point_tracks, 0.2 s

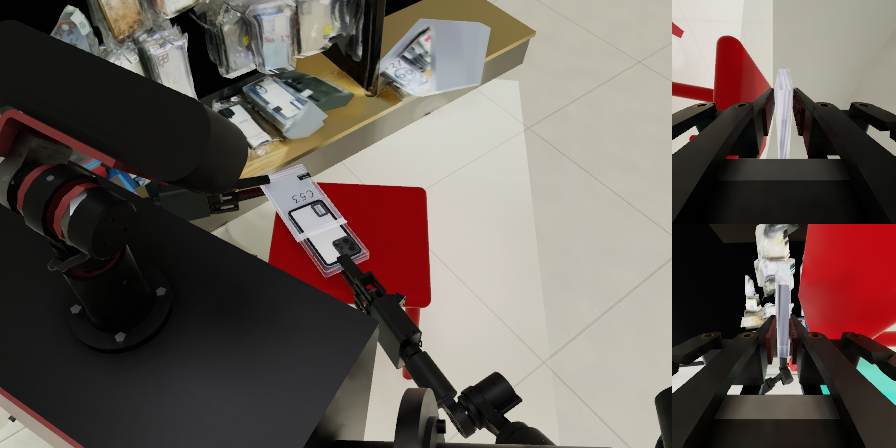R 18 80 1142, -49 -64 59, -1 68 73, 14. L -160 -84 1294, 95 -21 22, 2 -69 -73, 21. Camera 1433, 0 -61 -79
0: (378.7, 310.3, 1.071)
1: (345.7, 259.8, 1.130)
2: (345.3, 270.9, 1.154)
10: (208.2, 196.3, 1.268)
11: (262.3, 178.6, 1.279)
12: (263.6, 192.4, 1.309)

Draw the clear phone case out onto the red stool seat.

0: (390.9, 326.9, 1.048)
1: (356.4, 275.5, 1.109)
2: (355.9, 284.9, 1.130)
10: (208.3, 196.4, 1.269)
11: (262.4, 179.9, 1.282)
12: (263.6, 191.3, 1.307)
